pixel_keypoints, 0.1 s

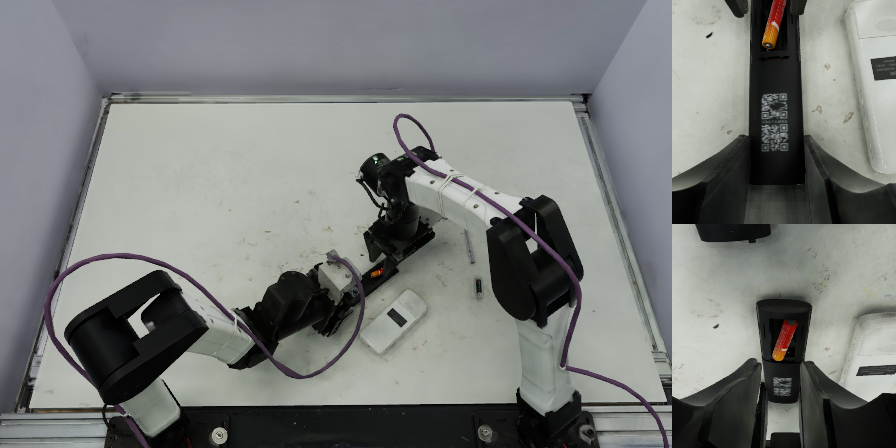R 90 71 1006, 3 53 85, 63 65 -43, 28. L 12 143 997, 69 -23 68, 62 67 -41, 40. Camera 947, 0 -51 -86

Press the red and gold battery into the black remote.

R549512511538550510557577506 L453659507505641518492618509
